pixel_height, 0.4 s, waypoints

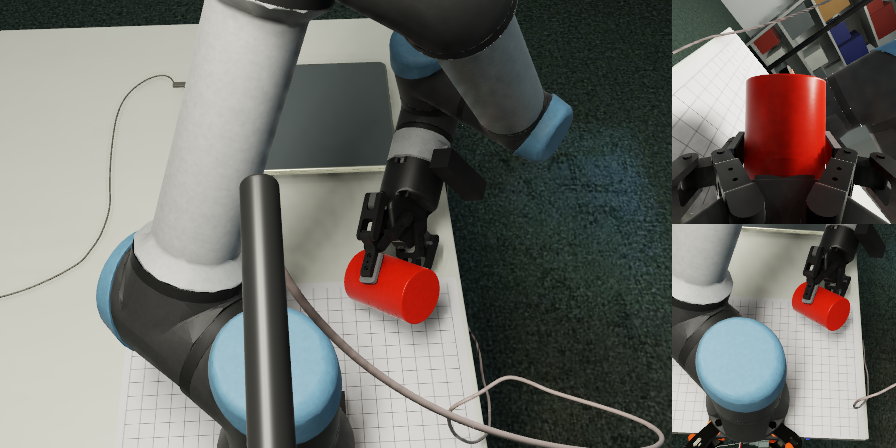R 61 854 527, -25 28 -93, -58 -81 -8, 64. Camera 918, 0 81 59, 100 0 0

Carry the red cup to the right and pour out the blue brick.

R386289056488513454460
